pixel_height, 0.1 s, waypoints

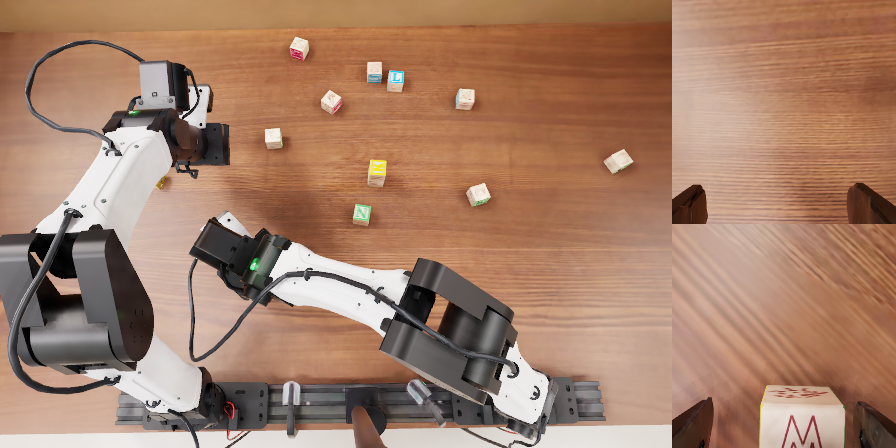R -161 766 173, -29 91 29, 69 -1 72, 61. L -239 701 366, 0 91 41, 100 0 0, 64. Camera 787, -1 95 30, 100 1 0

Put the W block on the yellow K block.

R252260022500502501501 L207148086499499500501
